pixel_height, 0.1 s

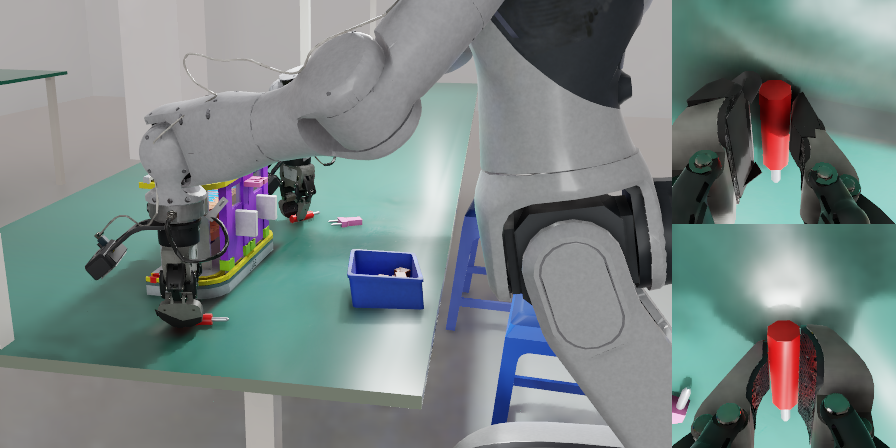R -79 438 1519, 0 100 0, -70 0 71, 15. L -216 438 1000, 0 100 0, -3 0 100, 14. Camera 452, 0 29 96, 100 0 0

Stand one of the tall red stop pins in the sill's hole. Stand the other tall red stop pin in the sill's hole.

R298212022500500500485 L184310023500500500486
